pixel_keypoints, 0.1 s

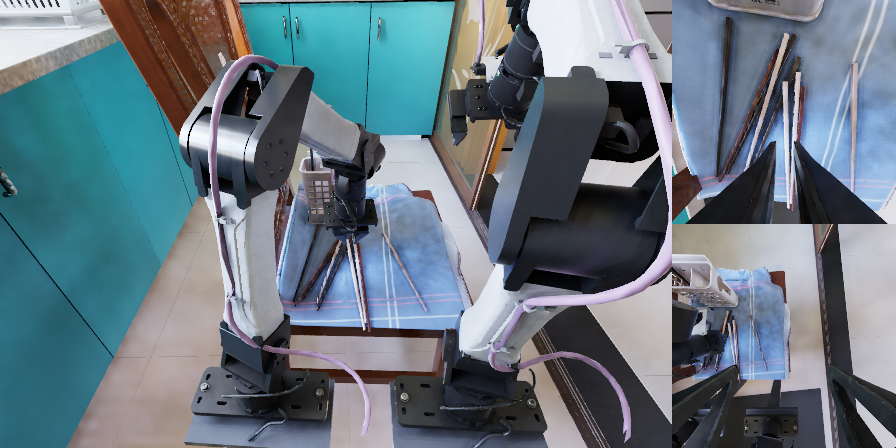R 236 -135 535, 7 39 92, 100 0 -8, 90. L 29 33 738, 2 64 77, 100 -8 4, 17. Camera 556, -4 -79 -62

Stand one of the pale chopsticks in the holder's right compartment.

R682282500 L513469521520532506506534506
